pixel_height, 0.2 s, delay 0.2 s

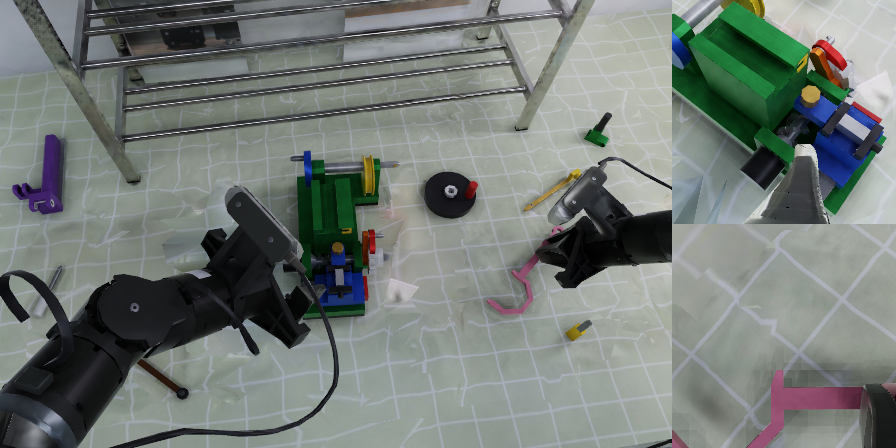R 294 633 306, -38 87 32, 69 3 73, 13. L -42 515 223, 54 68 50, 66 2 -75, 60. Camera 676, 0 88 48, 100 0 0

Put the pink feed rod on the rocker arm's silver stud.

R520230077469544538487 L297270161500500500499
